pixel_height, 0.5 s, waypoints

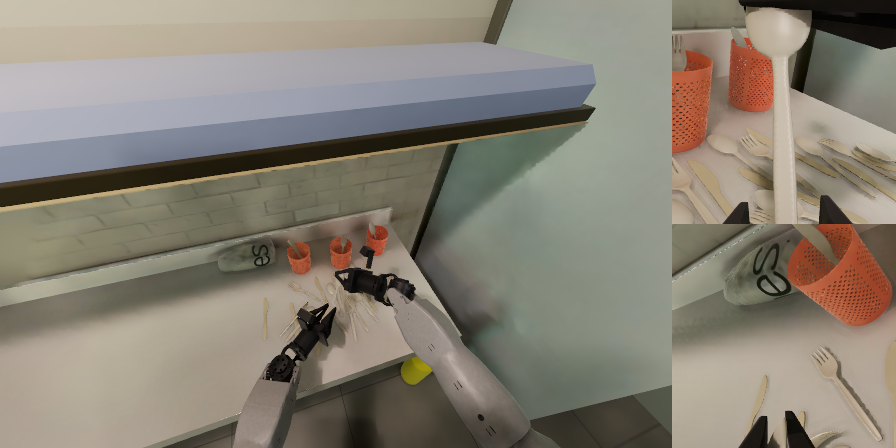R 10 641 430, -76 37 54, 61 67 41, 7. L -18 714 351, 58 0 82, 81 -17 -57, 28. Base. Camera 849, 0 70 72, 100 0 0

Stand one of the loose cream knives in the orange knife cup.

R356243244521506488494 L304321118486473522502 B500500500
